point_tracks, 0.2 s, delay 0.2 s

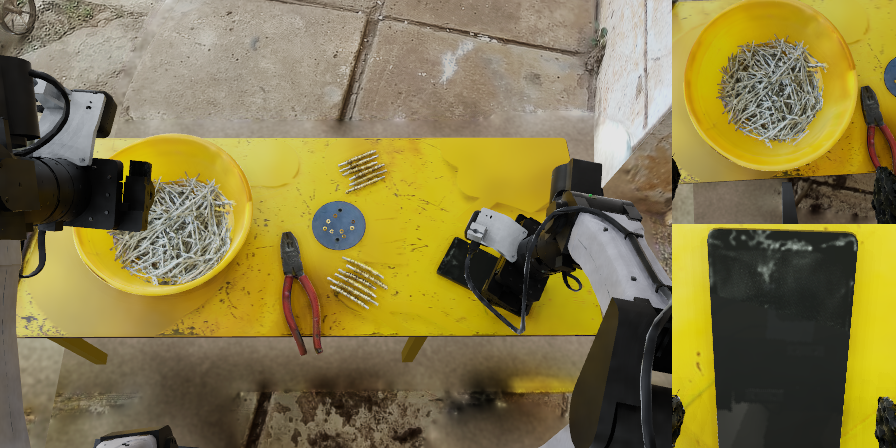R 247 74 873, -25 30 92, 49 -78 38, 93. L -247 -35 619, 5 -6 100, 99 9 -5, 94. Camera 854, 0 -42 -91
0: (545.8, 253.4, 0.762)
1: (485.1, 304.6, 0.851)
2: (513.5, 243.4, 0.895)
10: (42.7, 191.1, 0.499)
11: (157.4, 195.6, 0.616)
12: (53.5, 186.3, 0.621)

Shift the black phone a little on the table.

0: (536.3, 255.5, 0.777)
1: (477.3, 304.8, 0.867)
2: (506.5, 244.4, 0.909)
10: (42.6, 191.1, 0.499)
11: (157.4, 195.6, 0.616)
12: (53.5, 186.3, 0.621)
